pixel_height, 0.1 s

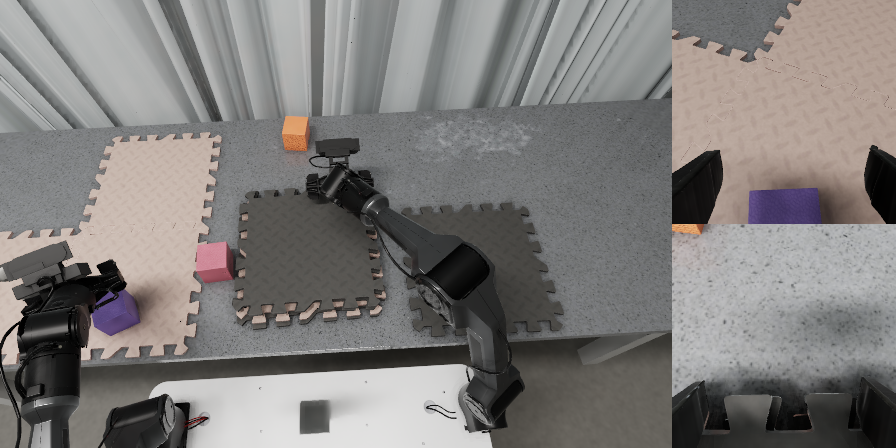R -8 754 572, -4 80 60, 100 0 7, 87. L -451 643 293, -34 63 70, 90 0 44, 87. Camera 795, -2 85 52, 100 2 0

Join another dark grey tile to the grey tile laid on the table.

R339185036500500500501 L085277152500500500501
